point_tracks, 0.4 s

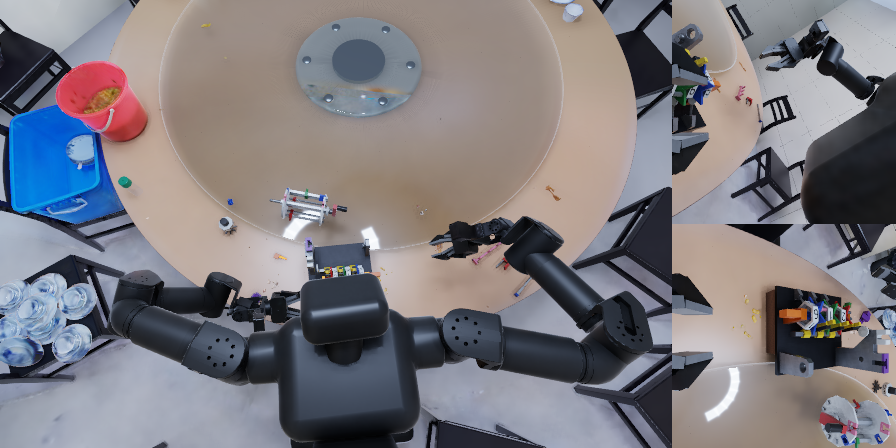R 310 79 1066, -63 31 71, -9 -94 33, 33. L -76 247 1054, 99 -5 9, 4 99 15, 43. Camera 1258, -2 -33 -94
0: (471.4, 238.6, 0.980)
1: (437.8, 257.8, 1.057)
2: (434.6, 241.4, 1.074)
10: (271.6, 307.5, 1.043)
11: (311.8, 314.2, 1.059)
12: (310.7, 294.8, 1.049)

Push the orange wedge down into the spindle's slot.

0: (471.3, 238.6, 0.980)
1: (437.8, 258.0, 1.057)
2: (434.5, 241.2, 1.074)
10: (270.2, 302.4, 1.060)
11: (310.4, 300.6, 1.085)
12: (305.0, 281.0, 1.086)
